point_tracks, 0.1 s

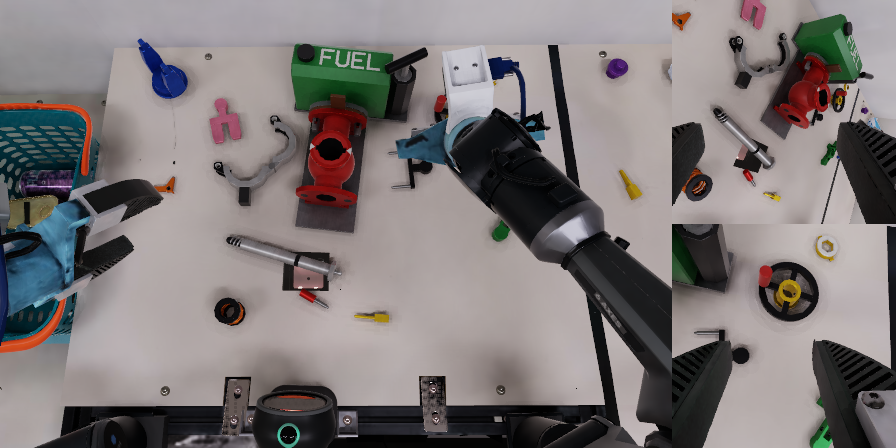R 167 -124 632, 13 -28 95, 98 -11 -17, 53. L -227 -1 527, 48 -39 78, 57 -54 -62, 92. Camera 709, -1 -28 -96
0: (473.2, 143.1, 0.518)
1: (432.4, 136.3, 0.638)
2: (488.1, 128.3, 0.626)
10: (27.1, 274.2, 0.433)
11: (149.8, 194.3, 0.492)
12: (119.5, 248.5, 0.561)

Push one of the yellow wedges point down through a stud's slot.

0: (495.6, 131.5, 0.528)
1: (454.3, 132.4, 0.650)
2: (509.0, 123.6, 0.636)
10: (27.2, 274.3, 0.433)
11: (150.2, 194.0, 0.491)
12: (119.5, 248.9, 0.562)
